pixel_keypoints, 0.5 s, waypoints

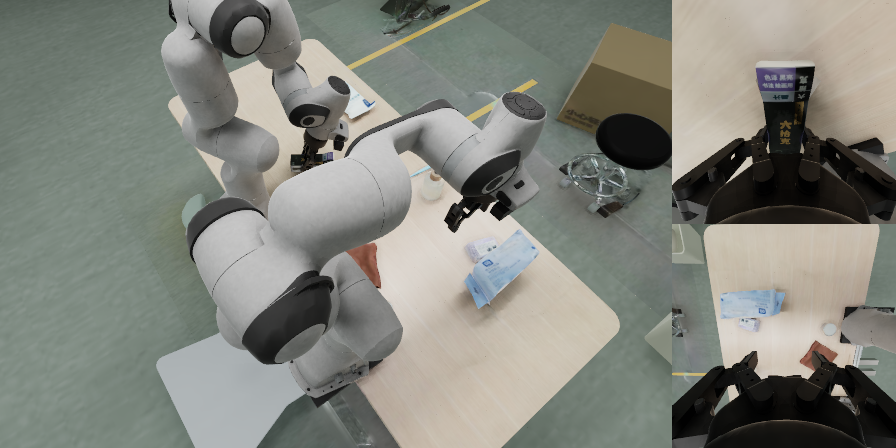R 292 -14 907, 1 51 86, -81 51 -29, 85. L -103 -206 1345, -34 49 80, 3 86 -52, 48. Camera 1094, 0 -52 -85

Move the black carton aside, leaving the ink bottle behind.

L521419409502463411500452397
